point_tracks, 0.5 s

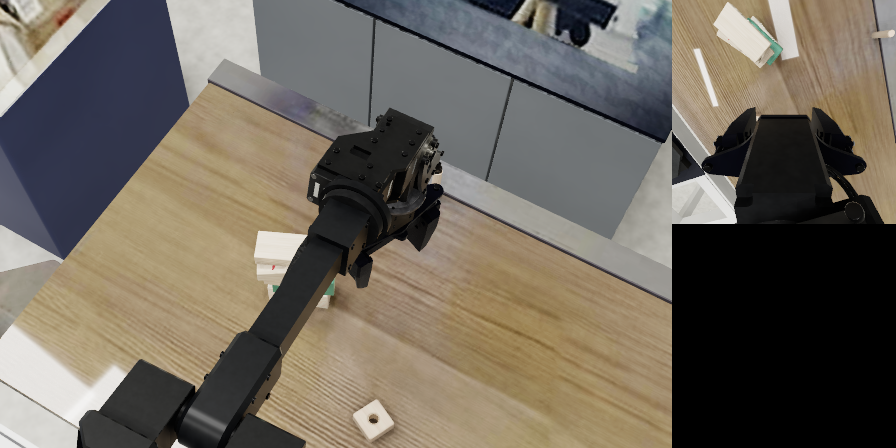R 41 23 778, -4 50 86, 80 -50 33, 56. Camera 841, 0 -50 -87
0: (399.9, 173.3, 0.674)
1: (349.3, 275.8, 0.765)
2: (420.4, 228.9, 0.790)

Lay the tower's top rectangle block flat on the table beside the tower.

0: (377.4, 187.4, 0.688)
1: (347.5, 297.6, 0.775)
2: (391.8, 229.6, 0.809)
